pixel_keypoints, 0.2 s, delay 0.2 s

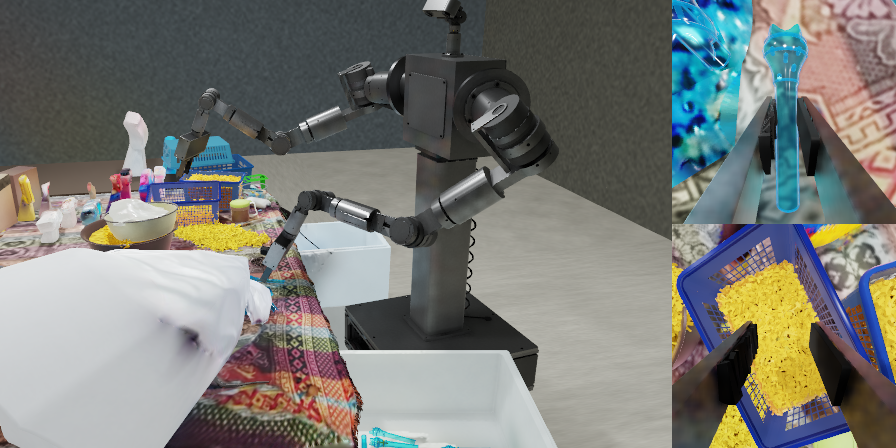R -594 -203 2305, -39 82 42, 28 -33 90, 37. L -224 167 1870, -46 80 39, 20 -33 92, 14. Camera 815, 0 -94 -34

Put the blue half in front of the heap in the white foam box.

R358382500346424502351421498 L447532499432574496429579501
